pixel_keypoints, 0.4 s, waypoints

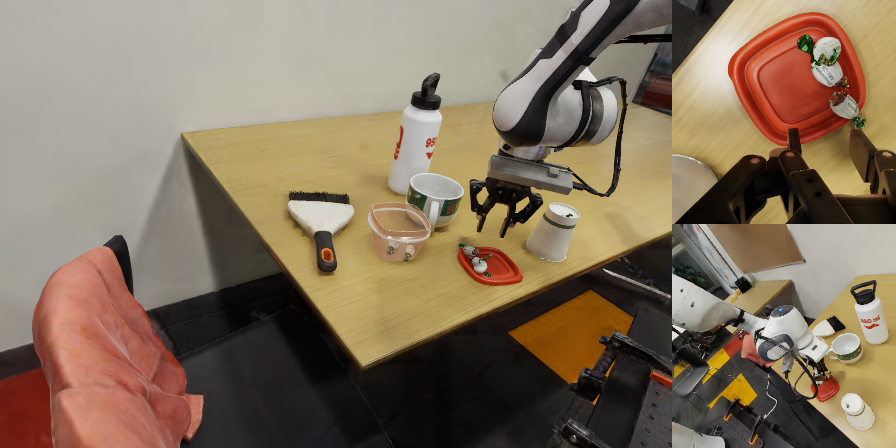R 312 9 911, -13 83 54, -96 -24 14, 40. Camera 534, 12 -83 -54

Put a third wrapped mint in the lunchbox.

R666459480663544481630533482
